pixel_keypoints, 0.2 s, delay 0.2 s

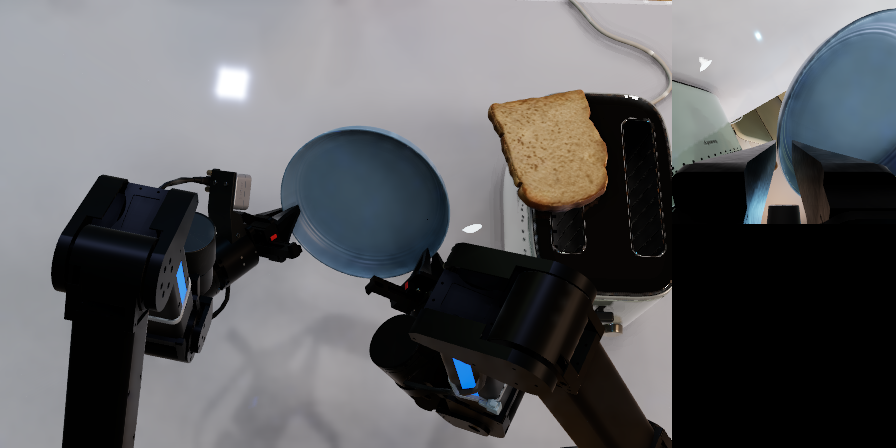R 114 44 1052, 2 -71 70, -86 -37 -35, 13. L -56 -13 1095, 64 -48 59, -72 -12 69, 6. Camera 1170, 0 -35 -94

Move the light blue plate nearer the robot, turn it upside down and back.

R602705477614590481577566473 L394552497463477487474483491
